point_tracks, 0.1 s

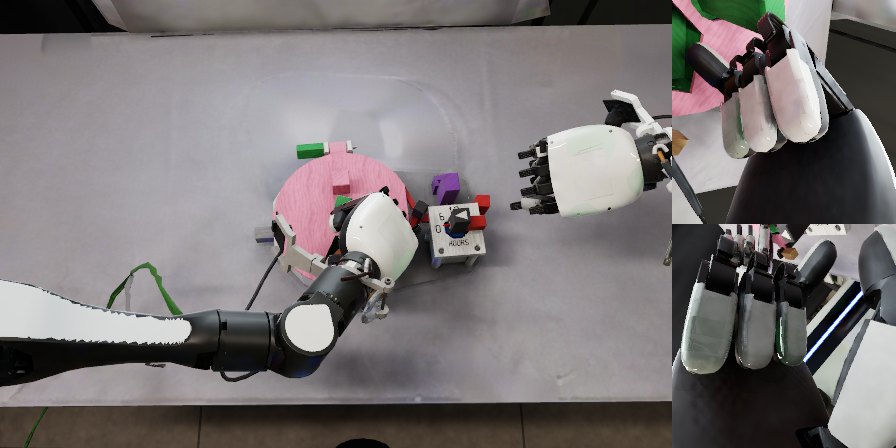R 262 -31 749, -12 48 87, 99 0 14, 16, tips 32 91 72, 37 51 75, 25 72 2, 41 69 -11, 56 66 -23. L 17 38 811, 3 34 94, 68 -70 23, 19, tips 29 -96 72, 31 -55 78, 11 -76 7, 25 -76 -5, 41 -76 -18. Camera 856, -3 -33 -94
0: (596.2, 140.1, 0.645)
1: (534.3, 198.7, 0.746)
2: (562.1, 199.0, 0.751)
3: (0.032, 0.091, 0.072)
4: (0.037, 0.051, 0.075)
5: (0.025, 0.072, 0.002)
6: (0.041, 0.069, -0.011)
7: (0.056, 0.066, -0.023)
10: (347.8, 221.2, 0.698)
11: (358.4, 241.9, 0.815)
12: (339.0, 262.4, 0.806)
13: (0.029, -0.096, 0.072)
14: (0.031, -0.055, 0.078)
15: (0.011, -0.076, 0.007)
16: (0.025, -0.076, -0.005)
17: (0.041, -0.076, -0.018)

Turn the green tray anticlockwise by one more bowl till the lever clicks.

0: (596.3, 140.2, 0.645)
1: (532.2, 198.6, 0.746)
2: (564.5, 199.0, 0.752)
4: (0.037, 0.052, 0.075)
10: (348.5, 220.2, 0.692)
11: (361.1, 239.1, 0.810)
12: (337.7, 263.9, 0.799)
